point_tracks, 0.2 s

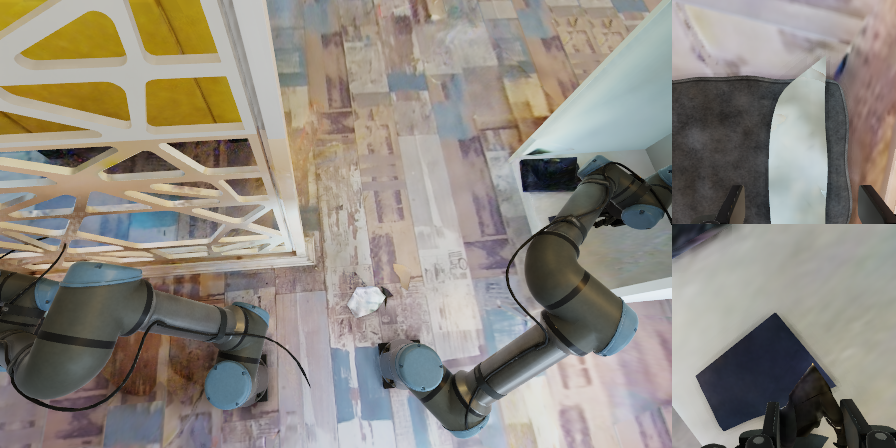R 871 -8 1181, -3 36 93, 92 38 -12, 42. L -924 258 1078, -29 42 86, -35 -88 31, 75. Camera 1210, 4 -34 -94
0: (619.2, 207.7, 1.069)
1: (582.3, 218.4, 1.184)
2: (600.4, 225.2, 1.177)
10: (20.5, 297.8, 0.975)
11: (38.1, 292.5, 1.093)
12: (40.7, 321.8, 1.063)

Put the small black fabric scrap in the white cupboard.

0: (623.3, 206.8, 1.076)
1: (592.1, 219.4, 1.190)
2: (598.3, 222.1, 1.187)
10: (20.6, 297.8, 0.975)
11: (38.1, 292.4, 1.093)
12: (40.8, 321.9, 1.063)
